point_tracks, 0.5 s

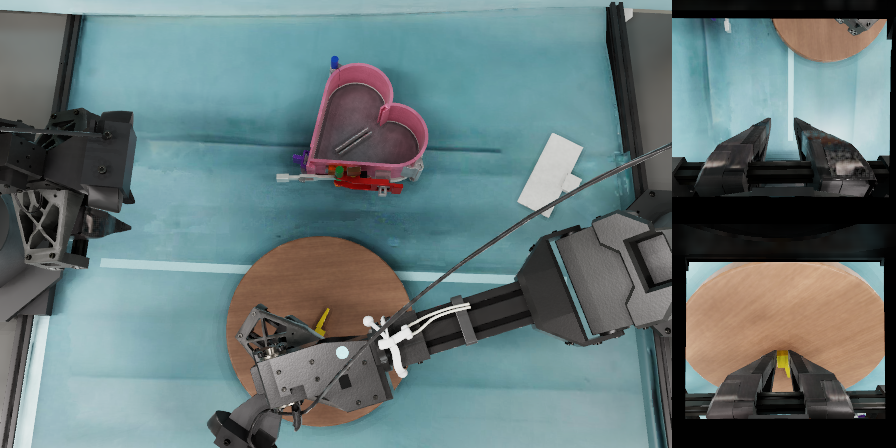R -32 156 767, 10 6 99, -84 -53 11, 13. L -228 -13 643, 38 26 89, -4 96 -27, 26. Camera 815, 4 -27 -96
0: (295.9, 361.5, 0.648)
1: (321.7, 352.6, 0.765)
2: (300.5, 338.5, 0.769)
10: (31.6, 175.0, 0.537)
11: (121.7, 232.8, 0.637)
12: (127.3, 192.3, 0.649)

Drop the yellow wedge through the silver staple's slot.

0: (300.3, 355.5, 0.614)
1: (319.4, 345.0, 0.733)
2: (305.9, 335.8, 0.735)
10: (34.6, 174.2, 0.540)
11: (122.8, 250.6, 0.633)
12: (132.9, 176.0, 0.657)
